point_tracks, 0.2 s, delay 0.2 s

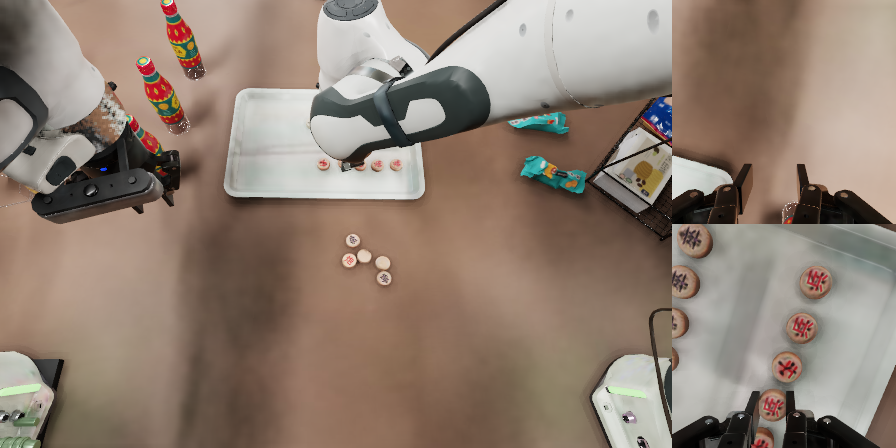R 16 -131 801, -1 40 91, 33 87 -38, 24. L -275 -35 586, -2 41 91, -96 25 -13, 41. Camera 700, 2 -41 -91
0: (346.1, 123.1, 0.691)
1: (340.4, 152.0, 0.810)
2: (347.5, 169.2, 0.793)
10: (112.9, 155.1, 0.477)
11: (132.3, 205.9, 0.582)
12: (173.6, 196.1, 0.590)

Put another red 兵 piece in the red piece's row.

0: (344.8, 121.3, 0.688)
1: (340.7, 155.6, 0.801)
2: (343.8, 163.6, 0.793)
10: (112.9, 155.1, 0.477)
11: (132.2, 206.0, 0.582)
12: (173.8, 196.0, 0.590)
